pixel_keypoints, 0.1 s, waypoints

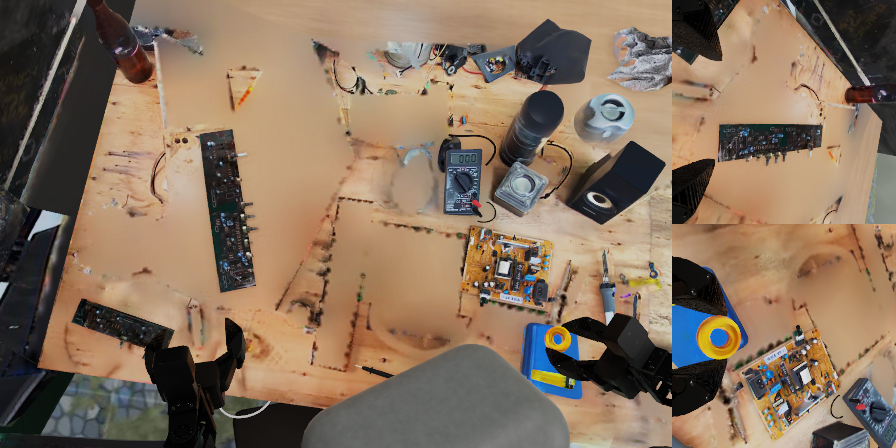R 377 196 1135, -44 -13 89, 62 -76 20, 44. L -225 158 1087, -13 -59 79, 98 -17 4, 92. Camera 1220, 0 -25 -97

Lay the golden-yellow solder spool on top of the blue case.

R772711534708696532725660530 L360731500398636500327654500
